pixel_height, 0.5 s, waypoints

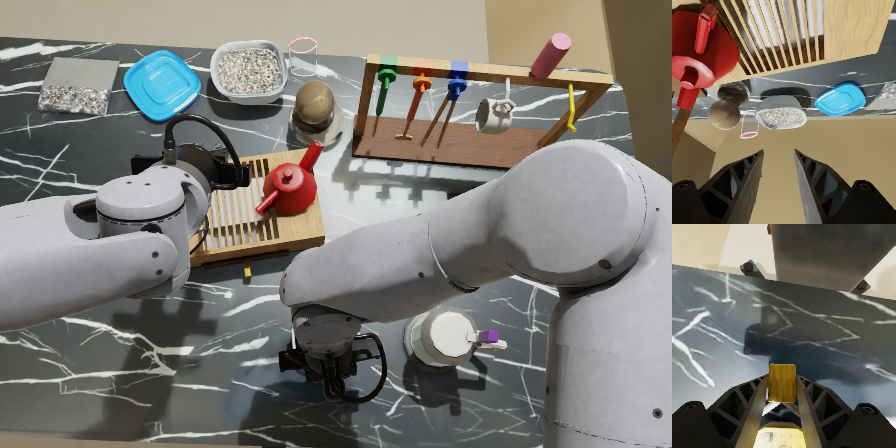R 26 812 5, 5 93 -37, -99 0 -13, 19. L -147 623 312, 6 70 71, -100 1 8, 25. Camera 854, 4 95 30, 100 -4 0

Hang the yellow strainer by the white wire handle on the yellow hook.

R343368145468514500488 L210143231500500500501
